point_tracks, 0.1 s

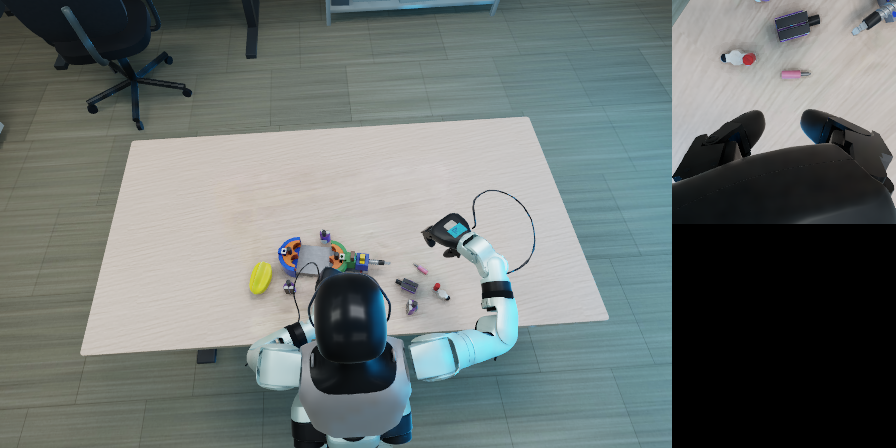R 272 65 1016, 1 48 88, -75 -57 32, 30, tips -11 63 126, -11 100 124, -47 42 56. L -8 197 1123, -13 37 92, 60 -72 36, 26, tips 11 63 126, 11 96 129, 46 40 54. Camera 1105, -2 -47 -88
0: (450.0, 227.5, 0.910)
1: (446.8, 254.4, 1.008)
2: (431.0, 243.2, 1.024)
3: (-0.011, 0.063, 0.126)
4: (-0.011, 0.100, 0.124)
5: (-0.047, 0.042, 0.056)
10: (338.8, 282.1, 1.013)
11: (338.0, 285.4, 1.132)
12: (328.7, 297.5, 1.115)
13: (0.011, 0.063, 0.126)
14: (0.011, 0.096, 0.129)
15: (0.046, 0.040, 0.054)

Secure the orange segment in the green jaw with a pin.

0: (450.0, 227.5, 0.910)
1: (447.5, 254.9, 1.007)
2: (430.3, 242.6, 1.024)
5: (-0.047, 0.042, 0.055)
10: (338.4, 282.9, 1.022)
11: (338.4, 285.6, 1.142)
12: (327.6, 299.6, 1.122)
13: (0.010, 0.063, 0.126)
